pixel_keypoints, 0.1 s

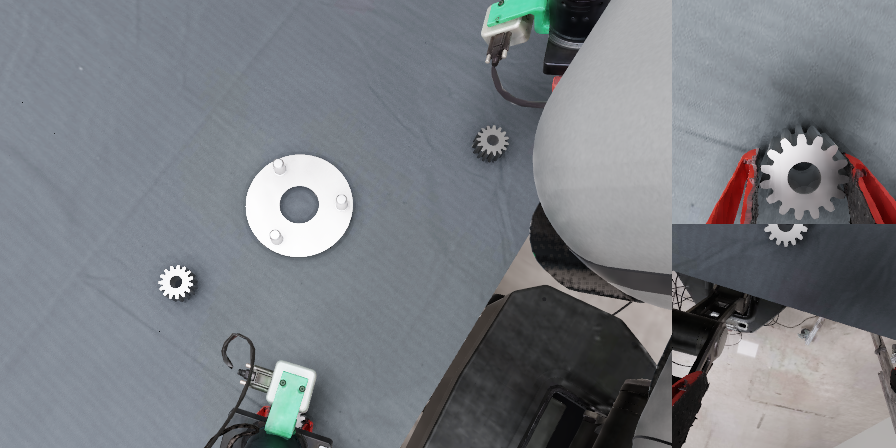R 253 -153 600, 26 43 86, 28 -89 36, 98. L -56 226 652, 8 -4 100, 96 28 -7, 42. Camera 708, 0 -26 -96

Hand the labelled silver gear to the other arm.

R753150500732349501747220499 L429863500459800502442791498
